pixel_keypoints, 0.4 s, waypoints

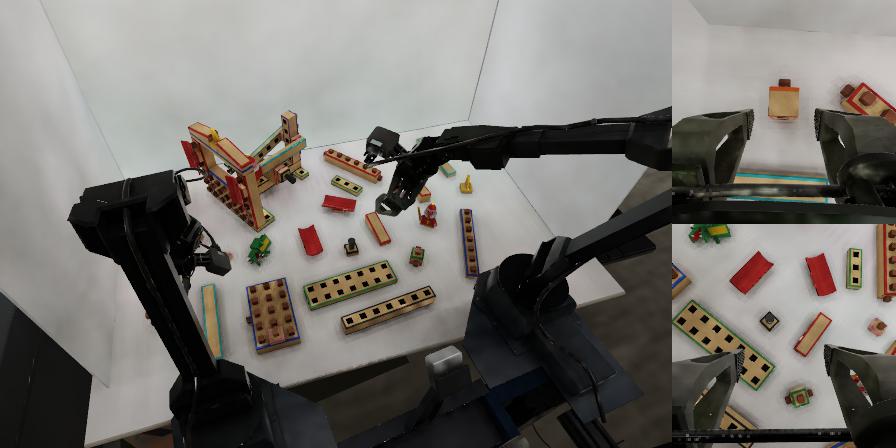R 108 -57 824, -36 32 88, 52 -71 47, 68. L -371 155 825, -46 69 55, -36 -72 60, 51. Camera 828, -1 -65 -76

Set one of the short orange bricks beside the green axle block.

L335580539322611533323648539
